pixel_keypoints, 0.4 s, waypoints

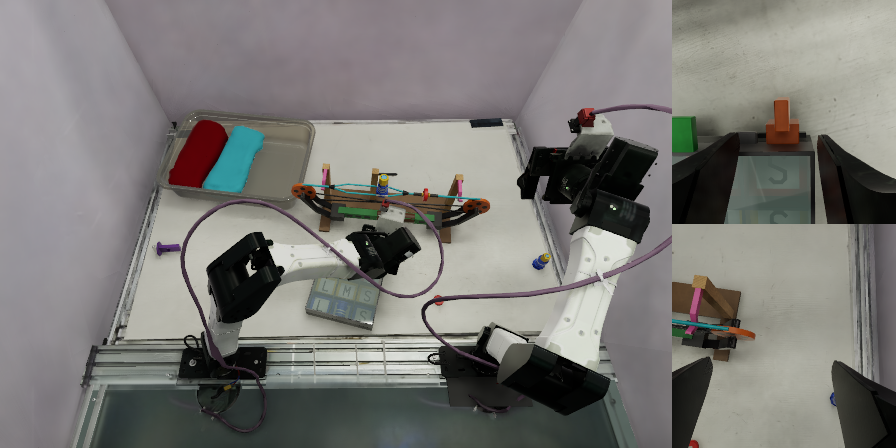R 417 -90 764, 0 -49 87, 100 -1 -1, 82. L 107 81 973, 17 -20 96, 96 25 -12, 53. Camera 944, -2 -50 -86

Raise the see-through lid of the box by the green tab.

R739473500 L530556468552538469521526472
